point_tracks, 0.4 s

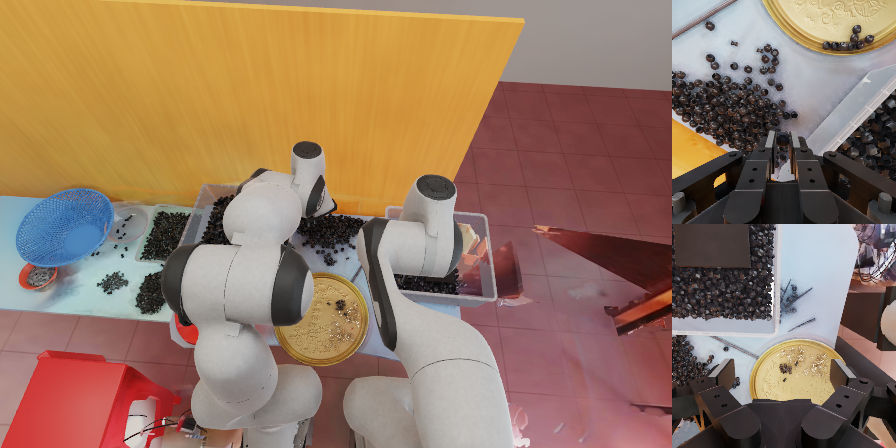R 167 102 941, -3 51 86, -7 85 -52, 85. L -81 -12 1175, -4 50 86, -85 43 -29, 12. Camera 1178, 1 -52 -86
0: (412.2, 242.1, 0.839)
1: (402.1, 246.3, 0.968)
2: (403.1, 284.4, 0.914)
10: (309.2, 198.4, 1.072)
11: (305.5, 222.2, 1.171)
12: (314.4, 217.9, 1.180)

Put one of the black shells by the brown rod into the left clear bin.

10: (262.7, 193.3, 1.060)
11: (265.7, 217.5, 1.160)
12: (271.5, 214.8, 1.166)
